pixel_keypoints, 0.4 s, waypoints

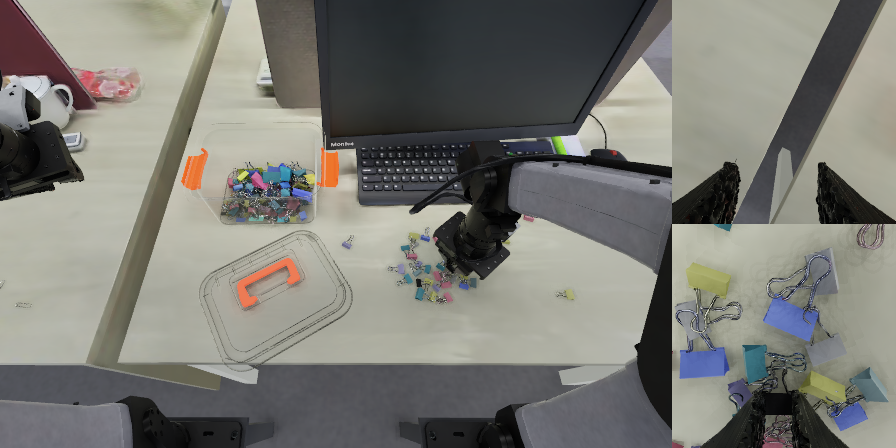R 213 74 587, 1 51 86, 63 66 -40, 16. L -398 -67 475, -17 14 98, 91 -37 21, 40. Camera 564, -1 -50 -86

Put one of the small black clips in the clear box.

R635473370598513402614529413 L157386500248422499207441501
